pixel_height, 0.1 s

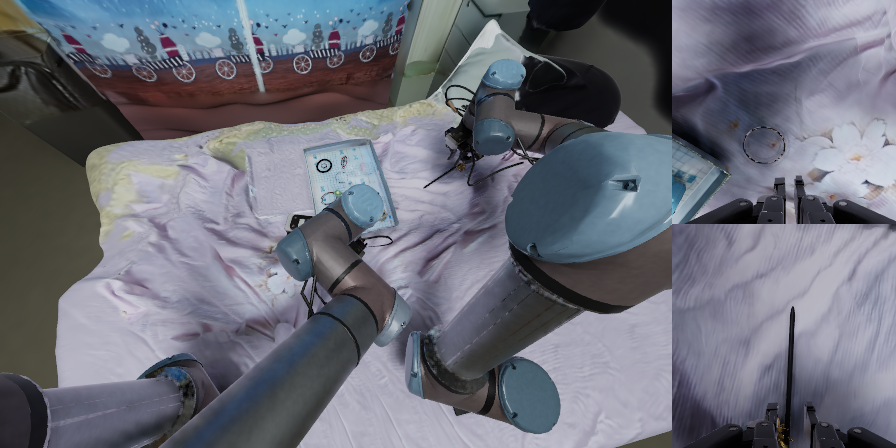R 390 663 532, 10 99 8, -56 -1 83, 24. L -70 661 222, -38 92 6, -61 -21 -76, 9. Camera 785, 0 91 41, 100 0 0

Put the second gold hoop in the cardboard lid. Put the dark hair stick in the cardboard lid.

R454159118500502500499 L312249121500499500500
